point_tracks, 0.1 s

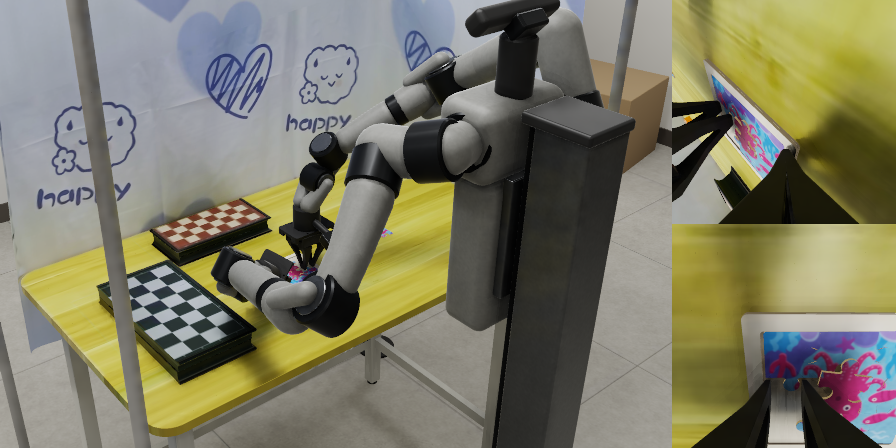R -60 82 1808, 0 88 48, -77 30 -56, 19. L -107 126 1734, 29 23 93, -46 88 -7, 0. Camera 969, 0 -87 -49
0: (306.5, 212.6, 1.750)
1: (314.7, 259.6, 1.819)
2: (300.3, 265.6, 1.797)
10: (261.3, 275.6, 1.623)
11: (280.9, 290.2, 1.733)
12: (285.5, 281.4, 1.735)

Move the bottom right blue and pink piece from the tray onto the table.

0: (306.9, 213.8, 1.752)
1: (314.9, 260.4, 1.821)
2: (300.0, 266.6, 1.799)
10: (264.5, 284.9, 1.623)
11: (284.1, 301.7, 1.732)
12: (288.7, 292.9, 1.734)
